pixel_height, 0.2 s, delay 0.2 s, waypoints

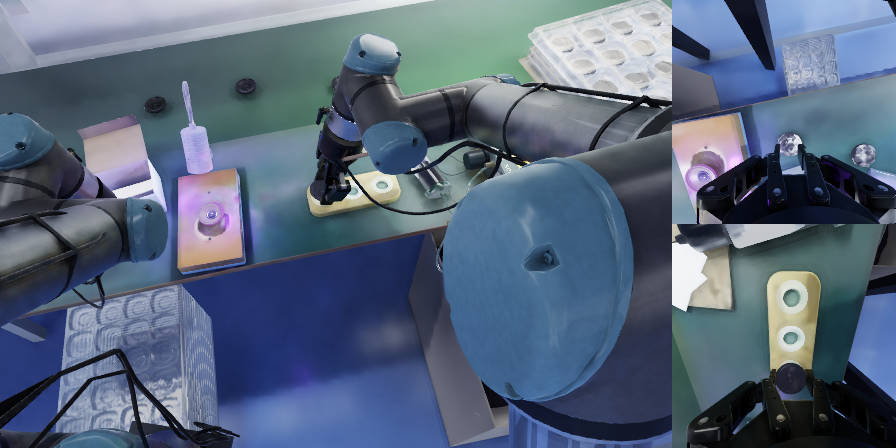R -52 715 494, -29 95 -7, 22 0 -98, 49. L -406 705 394, 0 99 12, -100 0 -1, 32. Camera 751, -3 86 50, 100 4 0

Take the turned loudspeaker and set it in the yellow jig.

R326190032500500497461 L130237038500500500501
